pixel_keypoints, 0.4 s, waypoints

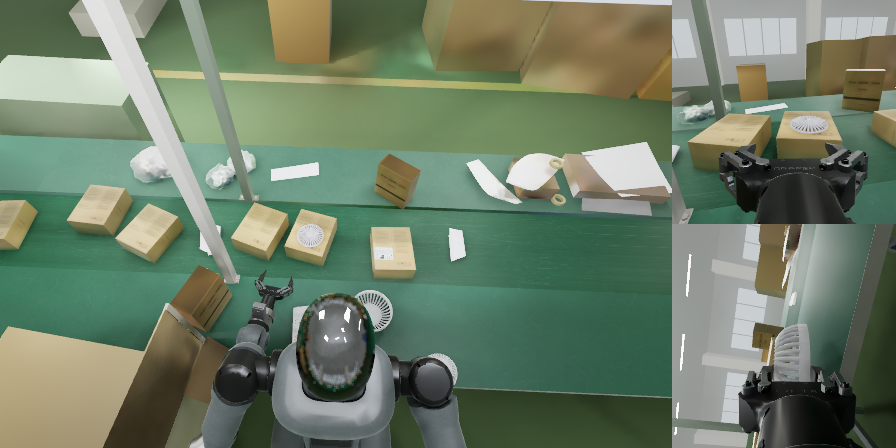R 370 555 1239, -1 -77 64, 15 63 76, 52. L -218 186 1358, 17 -64 75, 98 18 -7, 102. Camera 1410, 1 -55 -83

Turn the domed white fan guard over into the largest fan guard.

R611760473596705500600710471
